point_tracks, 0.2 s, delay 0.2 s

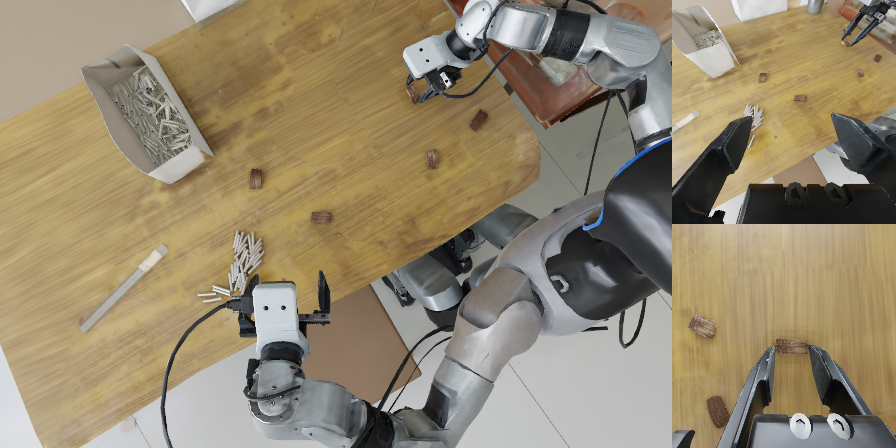R 142 -235 755, -45 37 81, -46 -88 15, 34. L -66 77 593, -1 -70 71, 100 -3 -2, 82. Camera 742, -1 -15 -99
0: (464.2, 41.0, 0.657)
1: (424.5, 102.9, 0.751)
2: (409.5, 77.3, 0.759)
10: (280.9, 360.7, 0.507)
11: (325.3, 278.9, 0.592)
12: (251.4, 281.2, 0.594)

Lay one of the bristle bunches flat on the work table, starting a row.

0: (465.4, 40.7, 0.666)
1: (426.3, 101.5, 0.760)
2: (411.6, 78.4, 0.766)
10: (280.9, 360.6, 0.507)
11: (325.3, 278.9, 0.592)
12: (251.4, 281.1, 0.594)
